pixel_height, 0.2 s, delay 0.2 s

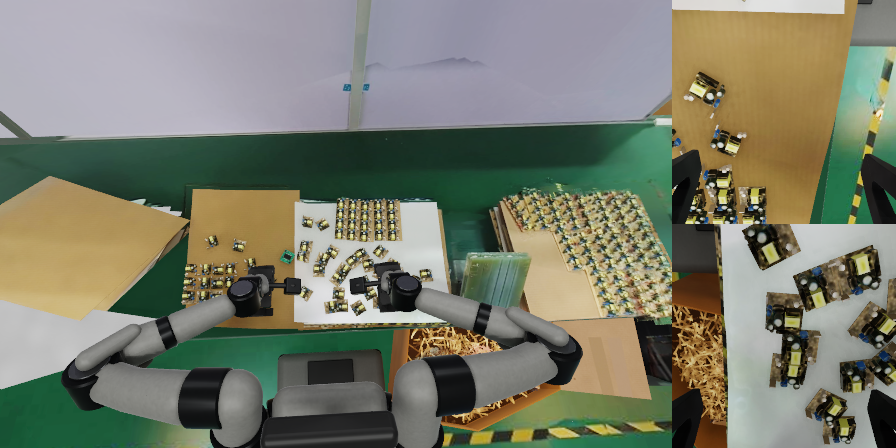R 154 1024 240, -2 100 -1, -8 1 100, 89. L -189 1019 226, 2 100 -2, 4 -2 -100, 89. Camera 1163, 1 91 40, 100 -1 0

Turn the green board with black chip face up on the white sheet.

R386291141 L268291134500506500459
